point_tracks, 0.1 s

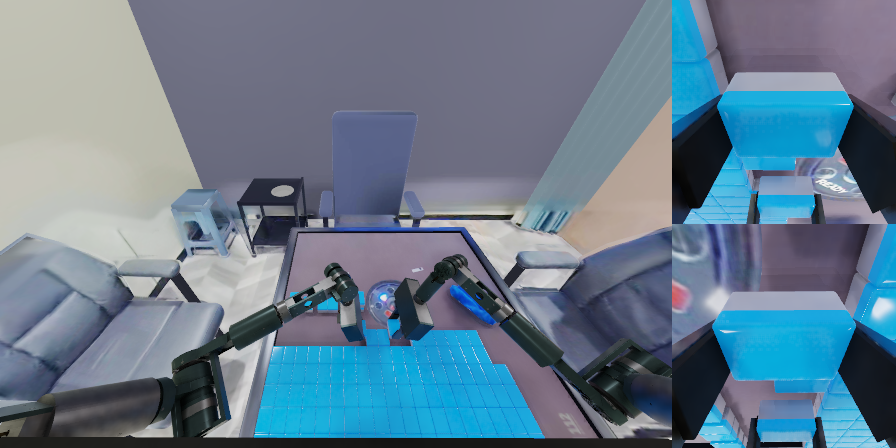R 190 333 738, -29 76 58, 0 60 -80, 51. L 77 335 737, 29 76 58, -1 -61 80, 51. Base. Camera 769, 0 -80 -61
0: (412.9, 306.3, 0.669)
1: (392.7, 316.9, 0.766)
2: (397.3, 338.0, 0.710)
10: (350.2, 307.4, 0.667)
11: (358.7, 317.5, 0.765)
12: (360.8, 338.8, 0.709)
base: (0.000, 0.000, 0.000)

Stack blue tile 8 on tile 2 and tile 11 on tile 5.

0: (411.6, 299.1, 0.658)
1: (391.5, 311.5, 0.754)
2: (395.6, 330.8, 0.701)
10: (347.1, 304.0, 0.668)
11: (356.2, 315.2, 0.763)
12: (358.0, 334.6, 0.711)
